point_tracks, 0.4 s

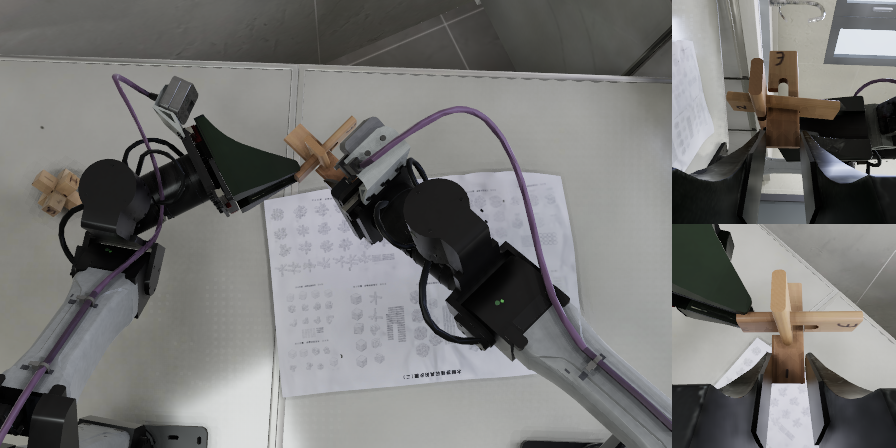R 6 -54 819, -67 -57 48, 70 -70 14, 27. L -55 -62 818, 89 -44 9, 0 -19 -98, 27. Camera 1028, 0 -17 -99
0: (418.9, 237.8, 0.761)
1: (326.7, 190.0, 0.815)
2: (356.2, 160.8, 0.822)
10: (188.9, 216.0, 0.808)
11: (285.3, 162.6, 0.795)
12: (288.2, 174.0, 0.841)

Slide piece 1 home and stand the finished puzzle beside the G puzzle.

0: (416.8, 237.5, 0.766)
1: (334.4, 182.5, 0.824)
2: (346.9, 170.2, 0.827)
10: (189.2, 216.6, 0.808)
11: (286.7, 167.2, 0.809)
12: (287.9, 172.0, 0.828)
